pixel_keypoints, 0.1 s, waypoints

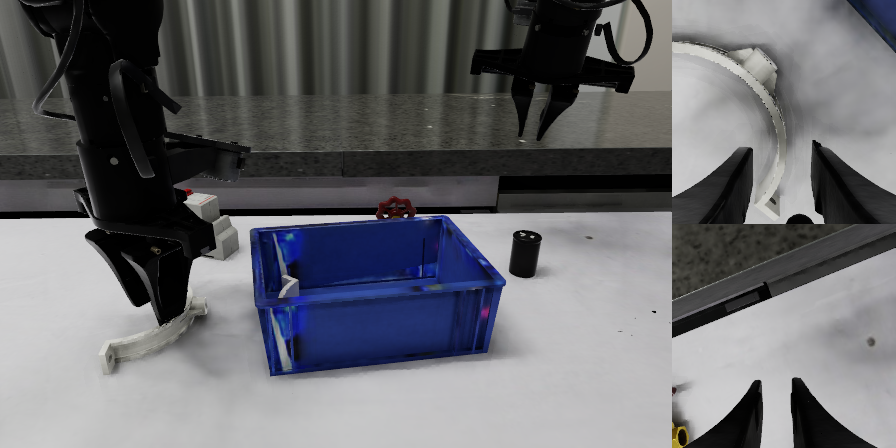R 223 -111 549, 7 67 74, 94 21 -28, 12. L -145 58 394, 4 91 41, 79 22 -56, 31. Camera 252, -1 -92 -38

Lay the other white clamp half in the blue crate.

R724201501683352500707357502 L294440521341658522308631514
